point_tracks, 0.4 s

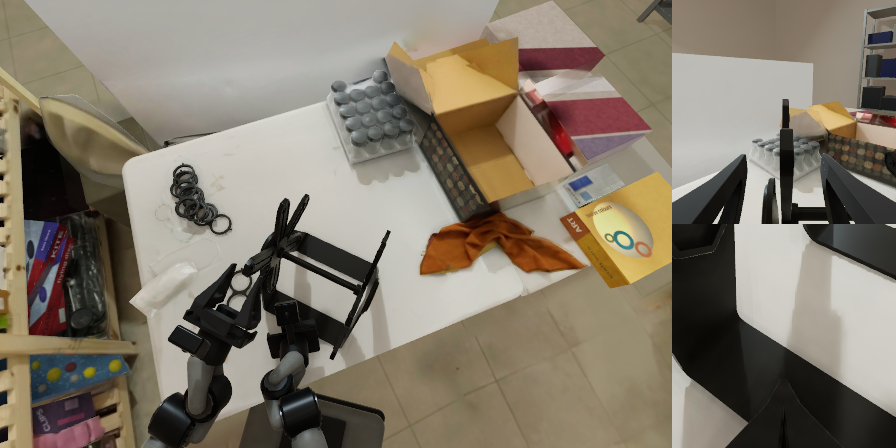R -98 205 763, -13 -47 87, 99 -14 7, 0. L -144 83 528, 42 -91 6, 90 41 -14, 46. Base. Camera 804, 1 -34 -94
0: (294.3, 356.6, 0.659)
1: (288.9, 314.2, 0.763)
2: (297.6, 312.8, 0.764)
10: (211.4, 347.1, 0.521)
11: (262.8, 285.7, 0.524)
12: (227.0, 267.9, 0.533)
base: (0.000, 0.000, 0.000)

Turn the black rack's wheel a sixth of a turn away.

0: (295.1, 359.3, 0.663)
1: (289.4, 317.8, 0.768)
2: (298.1, 316.3, 0.770)
10: (214.1, 341.2, 0.523)
11: (264.9, 279.6, 0.525)
12: (229.2, 262.3, 0.535)
